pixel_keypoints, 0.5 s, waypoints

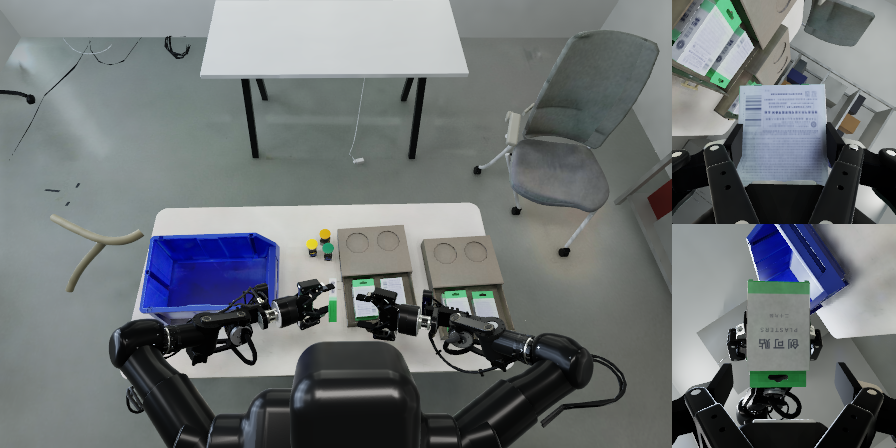R 56 228 1036, -94 -10 32, 5 89 45, 87. L -12 202 1078, 87 -18 45, 5 -89 -45, 69. Camera 1275, 1 -49 -87

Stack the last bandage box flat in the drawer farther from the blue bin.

R562642495517601490517654494 L461630500501592498501628494
